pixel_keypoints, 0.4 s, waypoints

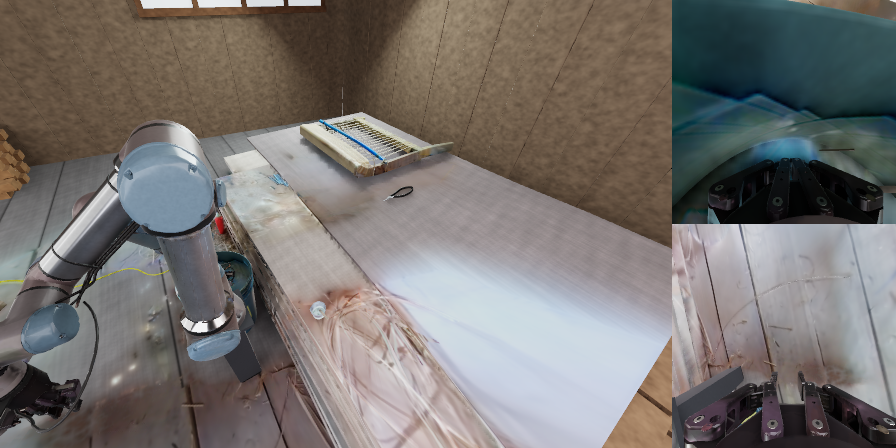R -624 426 618, 2 75 67, -95 23 -22, 32. L -536 264 1308, 1 32 95, 99 -14 4, 0. Camera 919, 0 -76 -65

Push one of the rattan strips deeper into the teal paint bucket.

R190749499243768498221779501 L382575502394580502390581502
